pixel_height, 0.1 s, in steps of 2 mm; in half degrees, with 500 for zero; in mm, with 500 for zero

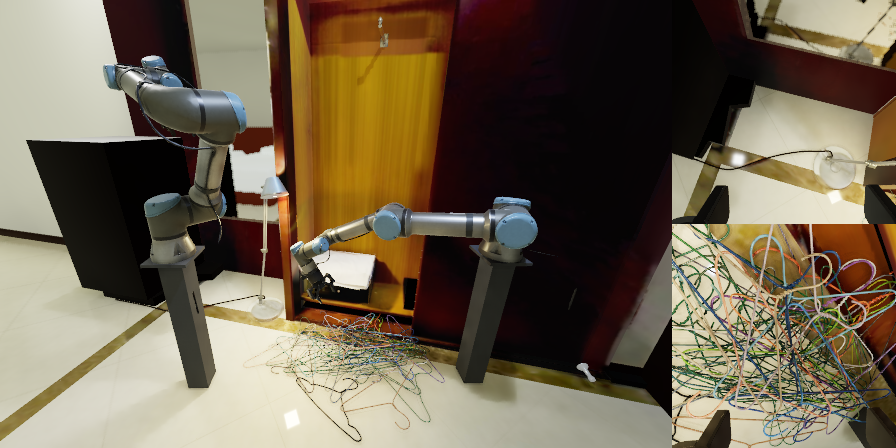R -32 844 1159, 51 85 -14, 72 -33 62, 88. L -701 67 1307, -2 87 49, 100 0 3, 88. Camera 1149, 0 35 94, 100 -1 0

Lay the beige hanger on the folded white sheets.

R329299147498501503500
